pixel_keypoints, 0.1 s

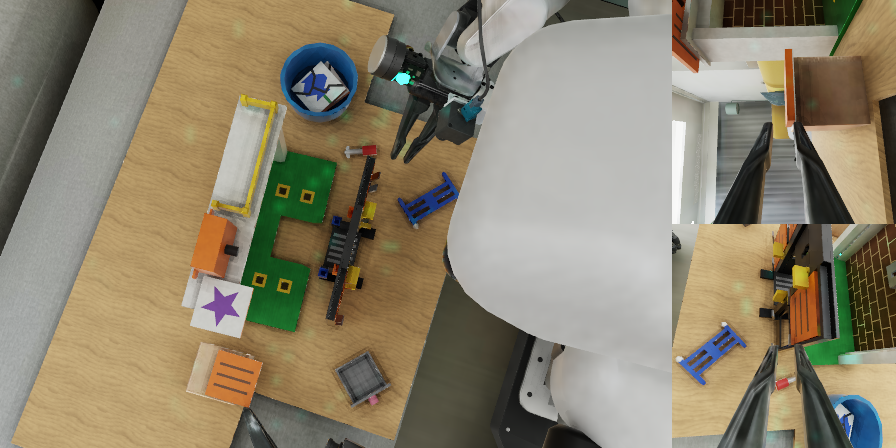R 75 -81 834, -42 73 53, -90 -30 -30, 12. L -90 220 848, -48 -86 19, 1 21 98, 16. Camera 955, 0 -18 -98

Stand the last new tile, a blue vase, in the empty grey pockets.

R623252500579397499557384501 L470898504422790505418793500
